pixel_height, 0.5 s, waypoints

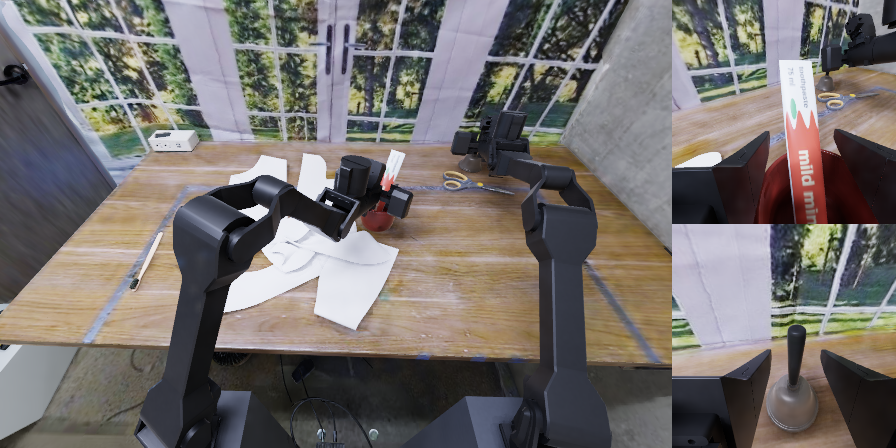R 429 443 759, 19 29 94, 98 1 -20, 46. L 114 438 555, 55 25 80, 83 0 -56, 59. Camera 541, -1 72 69, 100 1 0

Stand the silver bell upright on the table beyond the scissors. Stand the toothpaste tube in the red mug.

R492138149500500500534 L374178163500500500521
